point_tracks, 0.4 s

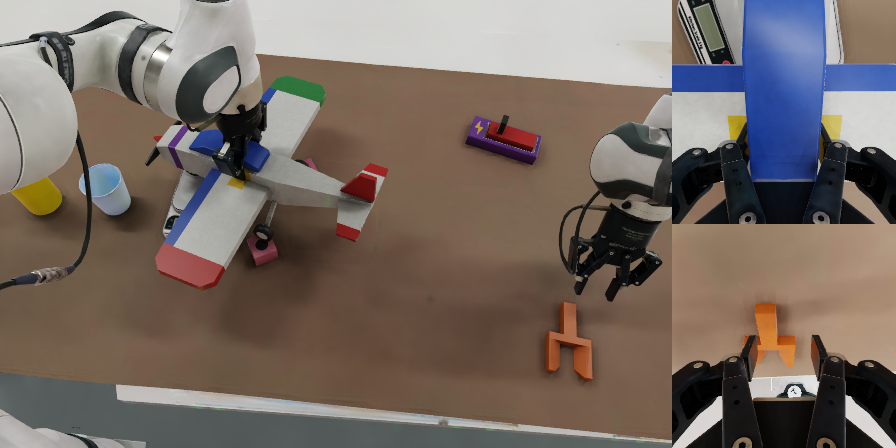R 448 116 852, -13 84 53, 97 20 -9, 50. L -158 -109 880, -3 51 86, 38 -79 48, 57. Camera 856, 2 -49 -87
0: (624.5, 233.5, 0.789)
1: (573.8, 286.7, 0.855)
2: (615.3, 295.4, 0.849)
10: (237.7, 116.4, 0.776)
11: (257.4, 147.6, 0.898)
12: (237.1, 179.2, 0.861)

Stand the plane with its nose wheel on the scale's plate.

0: (624.6, 233.6, 0.789)
1: (574.0, 286.8, 0.855)
2: (615.1, 295.4, 0.849)
10: (237.5, 112.6, 0.770)
11: (252.3, 151.8, 0.883)
12: (242.5, 166.9, 0.866)
